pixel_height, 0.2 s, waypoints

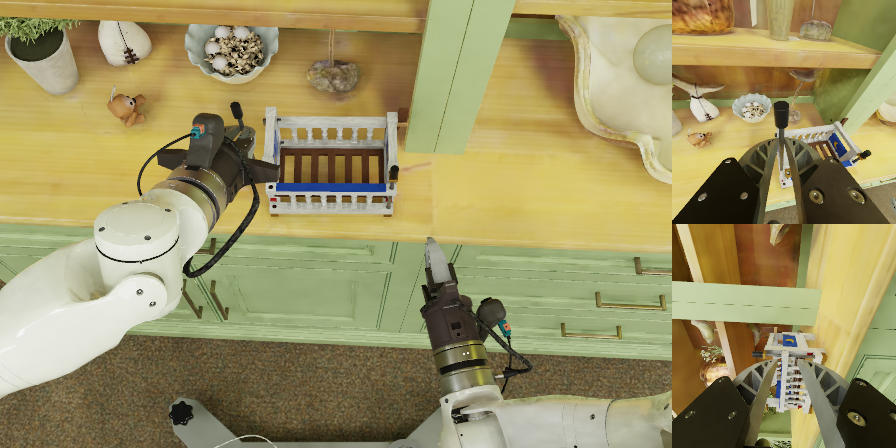R 139 958 378, -18 1 98, 4 100 0, 22. L -123 782 471, 20 52 83, 98 -7 -20, 5. Camera 1048, 0 92 40, 100 0 0

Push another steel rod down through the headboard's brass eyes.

R430247090500500500501 L254135260503508507495
